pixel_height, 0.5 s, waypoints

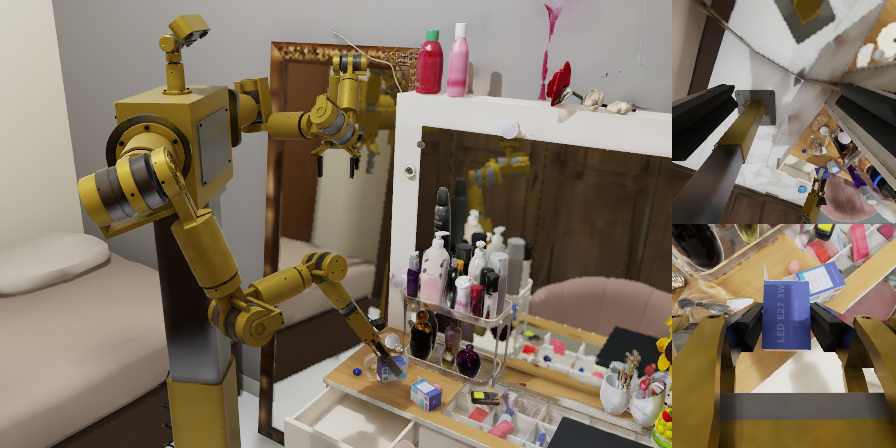R 151 894 1364, 54 83 14, 25 0 -97, 45. L 1 547 1937, -1 100 1, 100 1 -10, 91. Camera 1104, 0 34 94, 100 0 0

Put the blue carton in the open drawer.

R392347237504479488497 L336179557
